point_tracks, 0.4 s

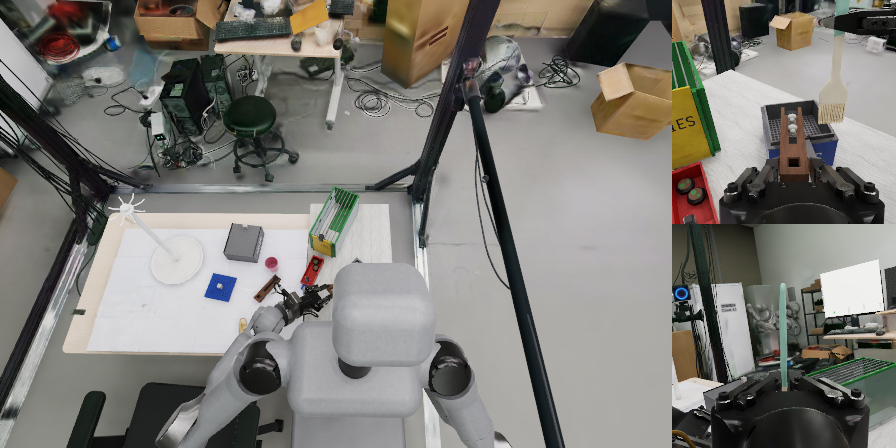R 53 167 1199, -67 -66 36, 74 -52 43, 6. L -11 235 1308, 68 -22 70, 62 69 -38, 30. Camera 1365, -1 -47 -88
0: (377.3, 300.6, 1.156)
1: (349.0, 276.6, 1.193)
2: (354.6, 272.0, 1.205)
10: (308.9, 301.0, 1.224)
11: (337.2, 294.1, 1.299)
12: (328.8, 283.6, 1.317)

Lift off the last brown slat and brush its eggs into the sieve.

0: (377.3, 300.7, 1.156)
1: (349.7, 276.1, 1.195)
2: (354.0, 272.6, 1.203)
10: (310.3, 300.9, 1.223)
11: (337.9, 293.4, 1.300)
12: (331.6, 285.2, 1.314)
